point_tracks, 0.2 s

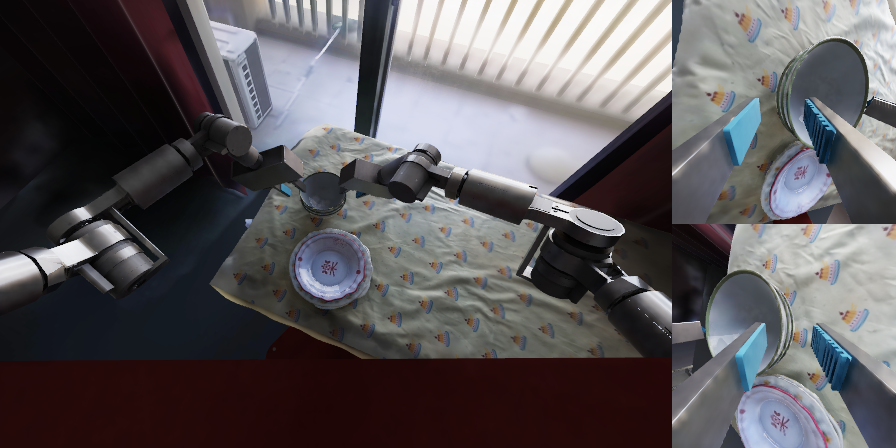R 42 -88 788, -39 10 91, 91 19 37, 40. L -112 -94 789, 39 27 88, 92 -19 -35, 39. Base. Head 0 62. Camera 767, 1 -47 -89
0: (374.0, 181.0, 0.679)
1: (341.3, 188.9, 0.777)
2: (361.0, 194.0, 0.800)
10: (268.2, 170.4, 0.683)
11: (304.2, 186.8, 0.778)
12: (285.3, 191.9, 0.799)
base: (0.000, 0.000, 0.000)
head: (0.000, 1.083)

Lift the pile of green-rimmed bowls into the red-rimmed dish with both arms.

0: (372.7, 183.0, 0.685)
1: (340.6, 190.1, 0.784)
2: (360.2, 195.2, 0.806)
10: (269.7, 171.4, 0.689)
11: (305.4, 187.6, 0.784)
12: (286.4, 192.6, 0.805)
